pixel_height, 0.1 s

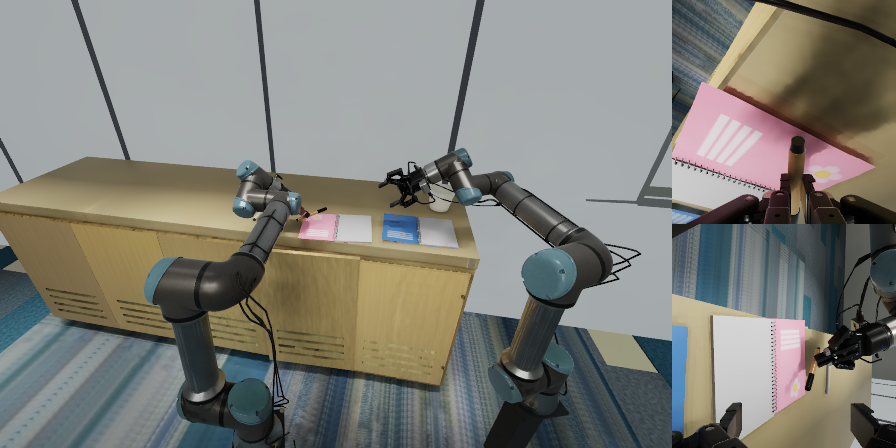R 186 561 1117, -84 53 9, -53 -85 5, 88. L -117 658 1152, 61 73 30, -48 5 87, 12. Camera 719, 0 52 85, 100 -1 0

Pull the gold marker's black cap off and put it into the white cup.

L336208089508534478488
